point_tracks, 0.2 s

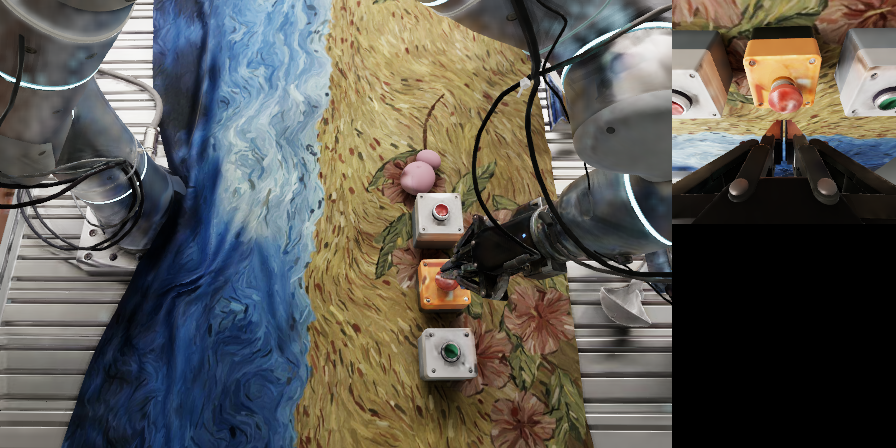R 169 73 742, -47 32 82, -1 93 -37, 0. Camera 842, -2 -37 -93
0: (507.9, 250.4, 0.644)
1: (447.3, 266.1, 0.746)
2: (448.3, 279.1, 0.738)

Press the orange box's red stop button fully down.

0: (507.6, 251.8, 0.647)
1: (447.5, 267.4, 0.749)
2: (448.5, 280.2, 0.742)
